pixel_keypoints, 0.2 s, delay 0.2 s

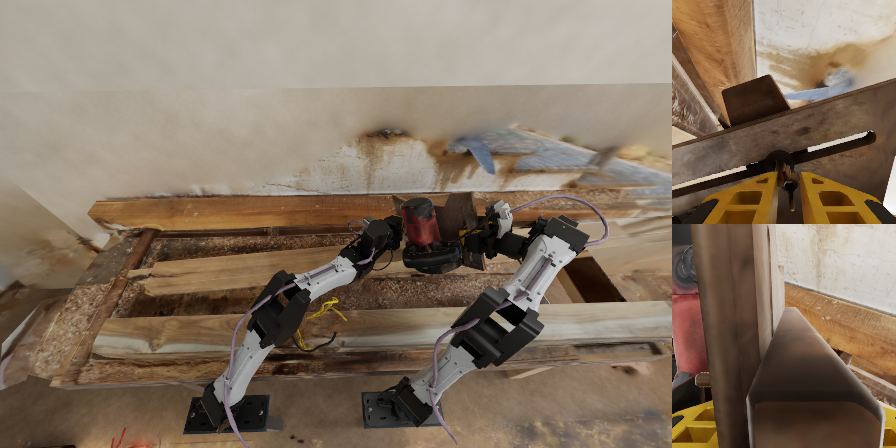R 354 18 717, -59 -31 75, 79 -42 45, 32. L 207 -5 860, 63 -49 60, -14 -83 -53, 11. Camera 871, 0 -63 -78

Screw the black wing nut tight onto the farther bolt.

R675531505624510512628506493 L544528503564495506564503500
